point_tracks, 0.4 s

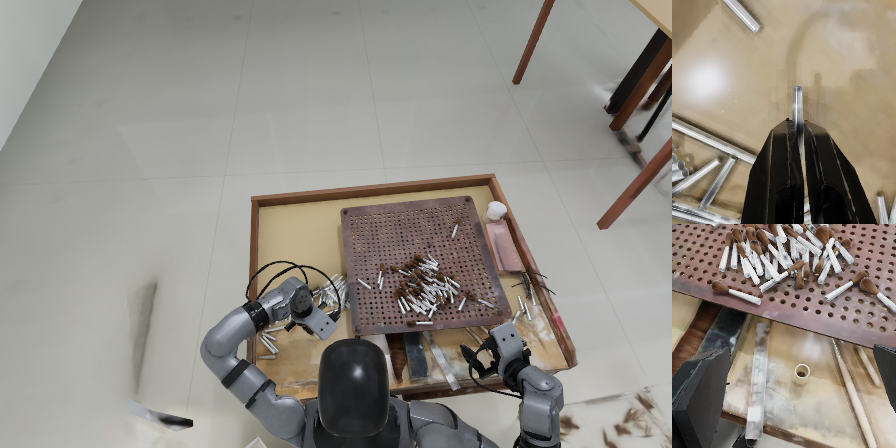R 315 256 852, -32 -25 91, 92 -33 22, 80. L -58 274 992, 20 70 68, -66 61 -43, 5. Camera 1011, -2 -57 -82
0: (521.0, 374.1, 0.742)
1: (460.6, 350.1, 0.840)
2: (498.5, 331.8, 0.863)
10: (300.6, 305.3, 0.910)
11: (309.8, 335.1, 0.987)
12: (316.5, 328.0, 0.997)

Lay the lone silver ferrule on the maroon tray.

0: (521.0, 374.0, 0.742)
1: (460.6, 350.0, 0.840)
2: (498.6, 331.8, 0.863)
10: (300.4, 304.1, 0.907)
11: (310.9, 333.1, 0.985)
12: (316.3, 327.4, 0.993)
